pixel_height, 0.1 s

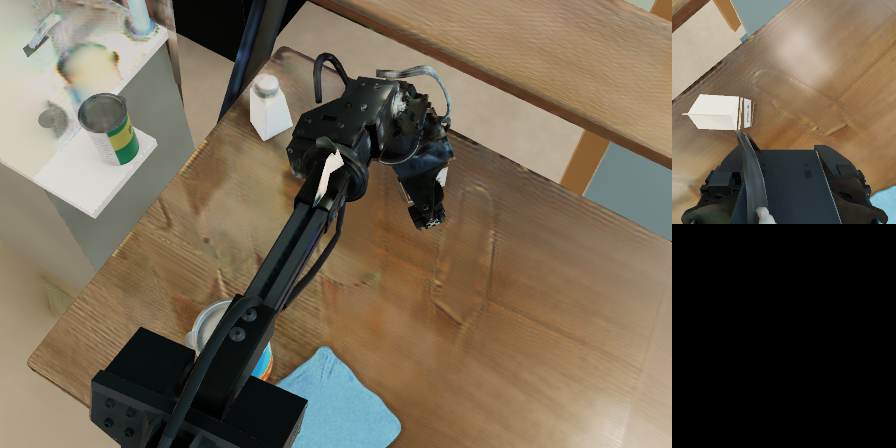R 73 645 367, 29 95 9, 31 0 -95, 49. Camera 765, 0 89 46, 100 0 0

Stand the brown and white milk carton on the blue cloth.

R427156133504502495500
